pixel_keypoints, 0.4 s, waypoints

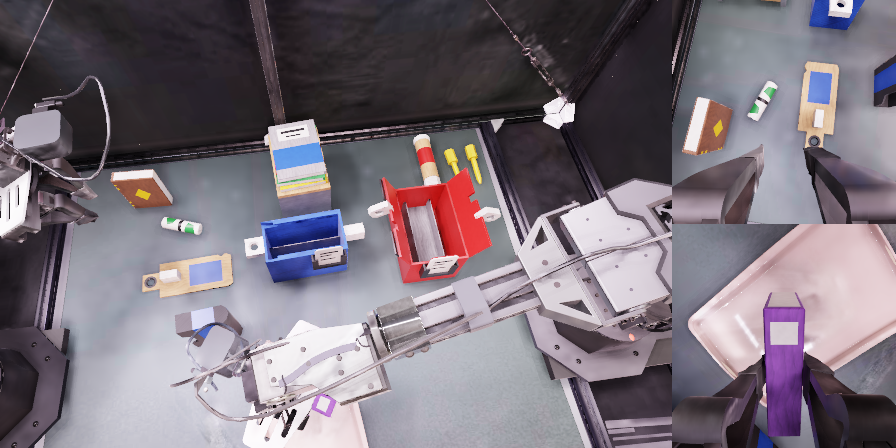R -46 233 588, 2 44 90, -39 83 -40, 24. L -349 -27 606, 41 28 87, 30 86 -42, 27. Camera 732, 0 -44 -90

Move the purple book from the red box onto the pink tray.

R461750540472745529463779536 L162423500255491502253453499
